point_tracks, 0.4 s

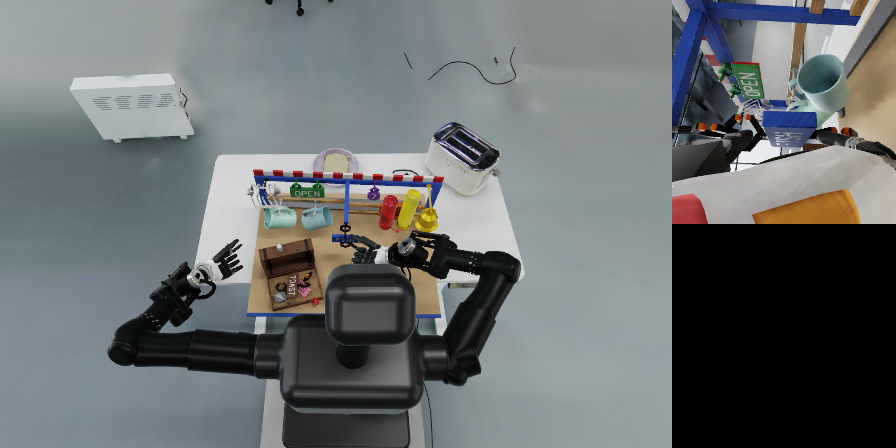R 52 54 1251, -69 -63 36, 3 48 88, 54, tips -45 109 189, -51 188 198, -51 123 149, -71 125 142, -93 128 136. L -322 65 1228, 50 -81 30, -7 31 95, 49, tips -1 128 173, 3 199 184, 17 140 131, 32 150 122, 53 158 115. Camera 1299, 0 -51 -86
0: (377.5, 263.9, 1.207)
1: (351.7, 235.0, 1.219)
2: (351.5, 244.7, 1.284)
3: (-0.045, 0.109, 0.189)
4: (-0.051, 0.188, 0.198)
5: (-0.051, 0.123, 0.149)
6: (-0.071, 0.125, 0.142)
7: (-0.093, 0.128, 0.136)
10: (216.9, 274.8, 1.192)
11: (240.4, 246.4, 1.261)
12: (236.6, 241.0, 1.195)
13: (-0.001, 0.128, 0.173)
14: (0.003, 0.199, 0.184)
15: (0.017, 0.140, 0.131)
16: (0.032, 0.150, 0.122)
17: (0.053, 0.158, 0.115)

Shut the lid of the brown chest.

0: (380.2, 266.2, 1.204)
1: (354.3, 236.7, 1.212)
2: (354.0, 247.2, 1.283)
4: (-0.051, 0.187, 0.198)
10: (216.2, 274.2, 1.193)
11: (240.6, 246.0, 1.256)
12: (237.3, 241.6, 1.197)
13: (-0.001, 0.129, 0.173)
